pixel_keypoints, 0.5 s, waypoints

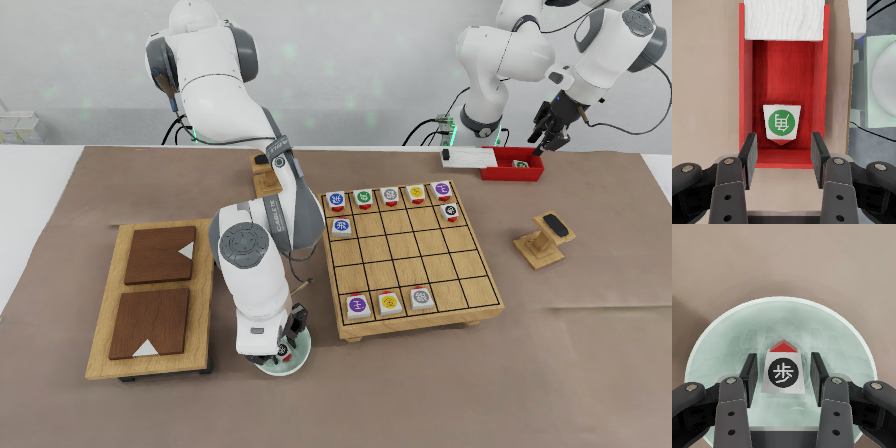R -106 251 857, 7 66 75, -74 54 -40, 44. L 517 -203 1123, -23 57 79, 0 -81 58, 44. Camera 873, 2 -59 -81

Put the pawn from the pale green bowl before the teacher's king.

R437645504451685493444694513 L728330500695369502701399498
